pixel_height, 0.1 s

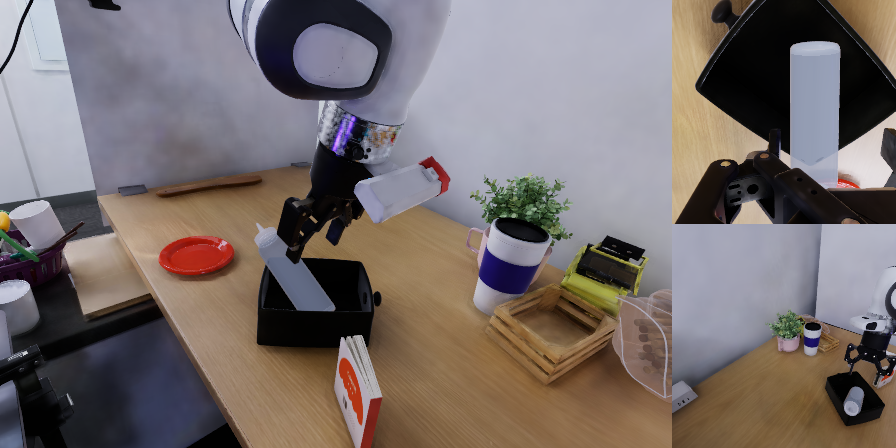R -7 263 435, -21 96 19, -68 0 -74, 75. Camera 399, 4 45 89, 100 -9 0

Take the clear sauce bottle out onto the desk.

R310262109500500500501
